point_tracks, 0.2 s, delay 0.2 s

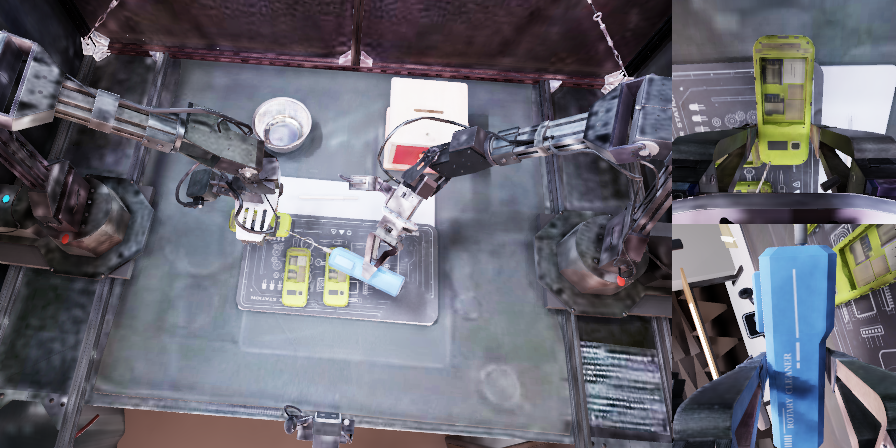R 58 79 803, -54 82 18, 28 -2 96, 35. L -119 -4 855, -2 37 93, 11 -92 37, 46. Camera 865, 2 -37 -93
0: (409.7, 212.6, 0.782)
1: (366.1, 272.2, 0.777)
2: (372.9, 268.5, 0.830)
10: (263.0, 193.1, 0.743)
11: (273.8, 205.3, 0.867)
12: (267.9, 238.6, 0.842)

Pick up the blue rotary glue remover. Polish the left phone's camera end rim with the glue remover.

0: (408.9, 214.3, 0.782)
1: (368.2, 273.1, 0.794)
2: (370.7, 271.6, 0.813)
10: (263.0, 193.1, 0.743)
11: (271.8, 216.4, 0.859)
12: (269.9, 227.1, 0.851)
